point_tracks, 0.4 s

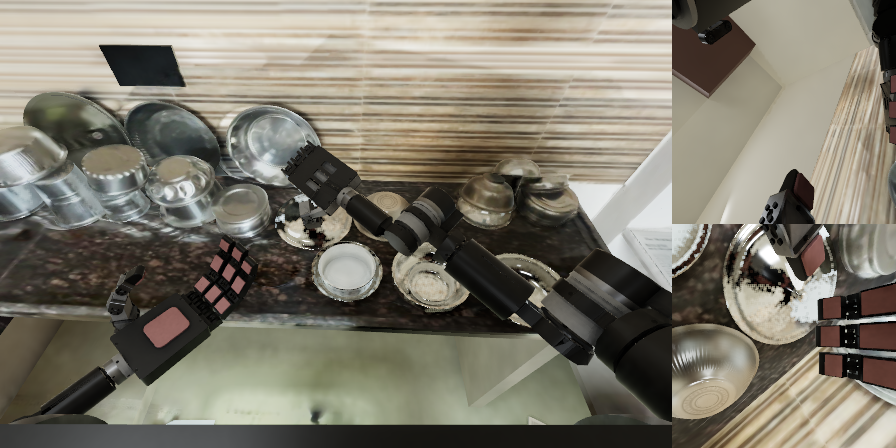R -59 -59 837, -75 36 55, 9 -77 63, 46, tips -24 92 161, -31 137 165, -36 159 142, -33 178 115. L -310 84 571, -22 -93 31, -97 24 4, 118, tips -32 -93 163, 55 -218 212, 50 -244 186, 47 -261 153. Base. Camera 685, -1 -66 -75
0: (349.2, 181.4, 0.771)
1: (311.8, 210.6, 0.816)
2: (315.2, 192.4, 0.858)
3: (-0.024, 0.092, 0.161)
4: (-0.031, 0.137, 0.165)
5: (-0.036, 0.159, 0.142)
6: (-0.033, 0.178, 0.115)
10: (166.2, 341.0, 0.534)
11: (125.9, 280.2, 0.573)
12: (199.3, 262.1, 0.568)
13: (-0.032, -0.093, 0.163)
14: (0.055, -0.218, 0.212)
15: (0.050, -0.244, 0.186)
16: (0.047, -0.261, 0.153)
base: (0.000, 0.000, 0.000)

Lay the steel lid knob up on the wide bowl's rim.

0: (349.2, 181.5, 0.771)
1: (311.9, 210.5, 0.817)
2: (315.2, 192.6, 0.857)
4: (-0.031, 0.137, 0.164)
5: (-0.036, 0.159, 0.141)
6: (-0.033, 0.178, 0.114)
10: (166.3, 341.0, 0.534)
11: (126.0, 280.1, 0.573)
12: (199.1, 262.0, 0.568)
13: (-0.032, -0.093, 0.162)
14: (0.056, -0.218, 0.212)
15: (0.051, -0.244, 0.186)
base: (0.019, 0.004, 0.000)
